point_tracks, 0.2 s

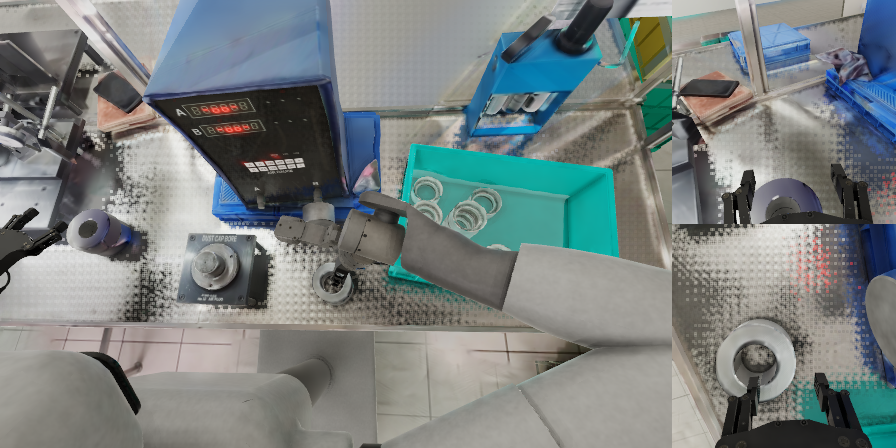R 6 87 669, -16 27 95, 29 -91 31, 52. L -586 -9 641, 39 -74 55, 92 34 -20, 72. Camera 735, -9 -33 -94
0: (350.5, 255.5, 0.555)
1: (333.7, 281.8, 0.658)
2: (343.4, 249.5, 0.680)
10: (-12.7, 268.3, 0.575)
11: (63.2, 227.5, 0.632)
12: (29.3, 212.3, 0.650)

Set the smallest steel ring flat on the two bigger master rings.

0: (375.1, 238.1, 0.516)
1: (347.6, 270.4, 0.618)
2: (363.1, 228.0, 0.644)
